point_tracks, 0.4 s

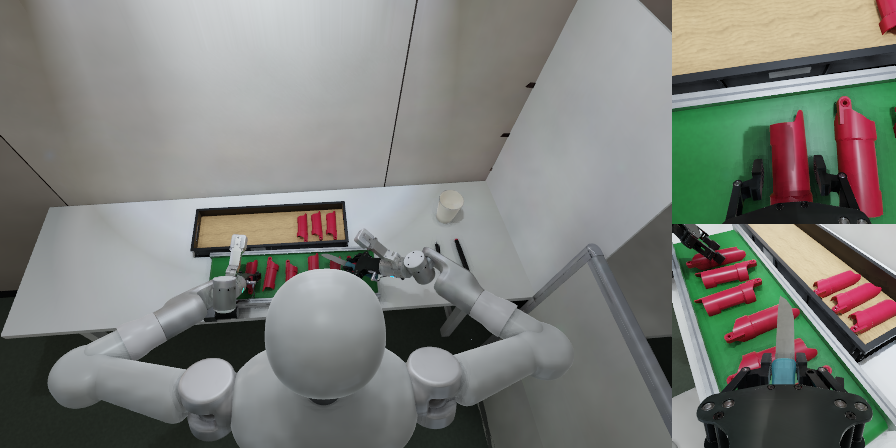R 43 128 1252, -73 3 68, 43 -75 49, 23. L -286 166 1292, 3 -7 100, 100 1 -3, 48. Camera 1237, 1 -55 -84
0: (380.3, 266.2, 1.170)
1: (346.7, 270.0, 1.241)
2: (352.3, 259.1, 1.262)
10: (238.3, 282.9, 1.172)
11: (258.6, 274.9, 1.291)
12: (237.9, 274.7, 1.292)

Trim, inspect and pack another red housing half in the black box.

0: (380.3, 266.2, 1.170)
1: (348.3, 267.0, 1.247)
2: (350.9, 262.0, 1.256)
10: (238.9, 283.3, 1.176)
11: (252.1, 275.2, 1.296)
12: (246.0, 275.2, 1.296)
